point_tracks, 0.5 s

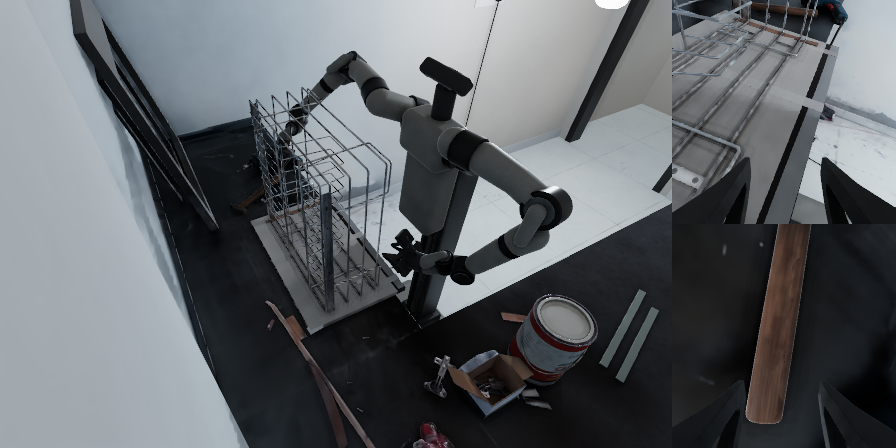R -252 -243 1634, -31 83 47, -90 -41 14, 45. L 169 85 1214, -65 -23 72, 67 -63 40, 43. Camera 1033, 0 -72 -70
0: (283.6, 140.6, 1.577)
1: (283.4, 169.8, 1.629)
2: (269.9, 163.8, 1.638)
10: (420.4, 262.5, 1.127)
11: (395.7, 244.4, 1.226)
12: (383.4, 257.6, 1.201)

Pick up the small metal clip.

0: (270.0, 146.3, 1.525)
1: (274.6, 174.6, 1.590)
2: (262.5, 174.2, 1.577)
10: (399.1, 243.7, 1.185)
11: (385.5, 217.6, 1.273)
12: (369.1, 224.5, 1.251)
